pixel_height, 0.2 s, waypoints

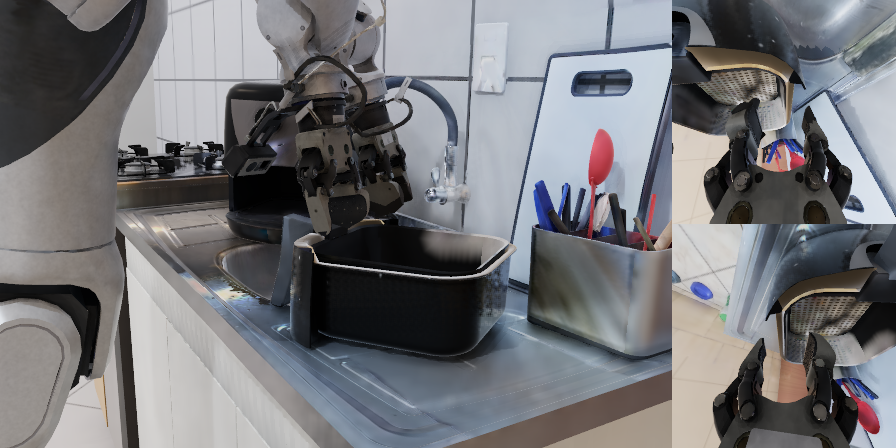R -1 170 757, 13 98 -13, 46 6 88, 55. L 88 176 934, 31 95 -6, 46 -9 88, 54. Camera 320, 0 22 98, 100 0 0

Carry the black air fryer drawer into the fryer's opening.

R338240130499500503499 L401215123499500503499
